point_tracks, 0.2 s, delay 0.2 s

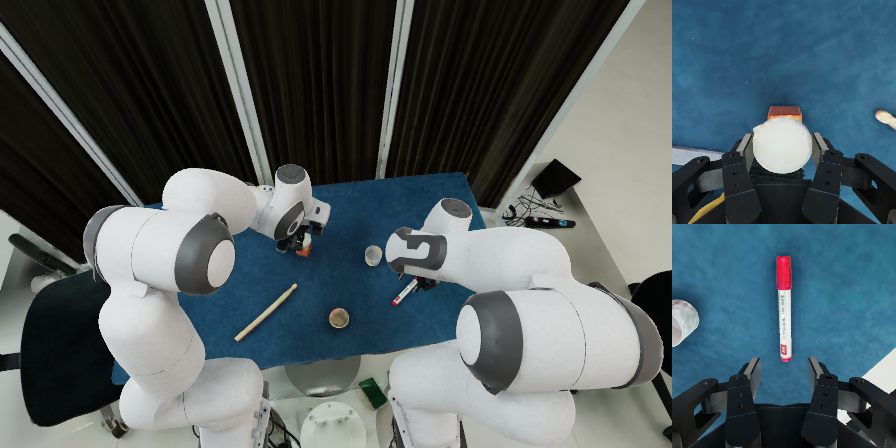R 209 161 1092, -16 60 78, 70 63 -35, 42. L -104 45 1191, 0 50 87, -24 84 -49, 50. Camera 1137, 0 -50 -86
0: (424.1, 258.3, 0.998)
1: (401.5, 273.5, 1.103)
2: (418.3, 288.5, 1.081)
10: (299.0, 218.8, 1.087)
11: (299.1, 248.6, 1.174)
12: (305.5, 229.0, 1.208)

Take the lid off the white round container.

0: (423.9, 257.1, 1.011)
1: (402.1, 273.3, 1.114)
2: (418.9, 287.8, 1.092)
10: (298.9, 219.5, 1.087)
11: (300.8, 243.8, 1.183)
12: (303.5, 235.4, 1.198)
